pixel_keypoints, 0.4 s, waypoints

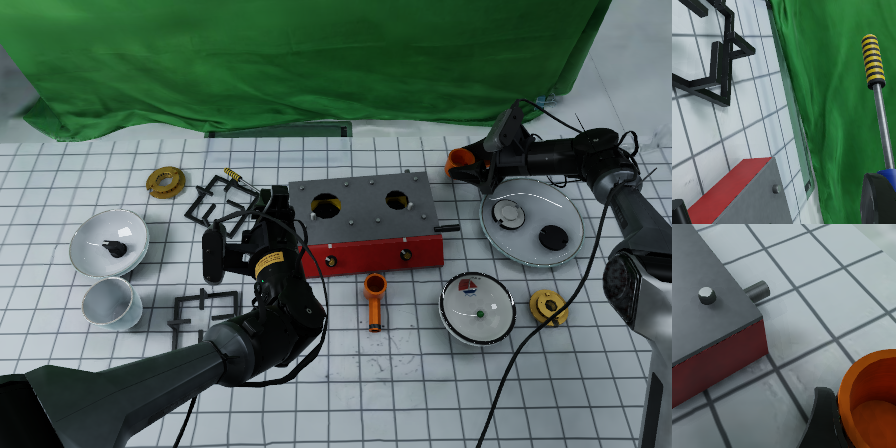R 232 -114 799, -73 -4 69, 48 -75 45, 48. L -98 -32 618, -21 -64 74, 21 -77 -61, 14. Camera 676, 0 -49 -87

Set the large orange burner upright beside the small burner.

R684386427616414461623406441 L440555501432459507430475494
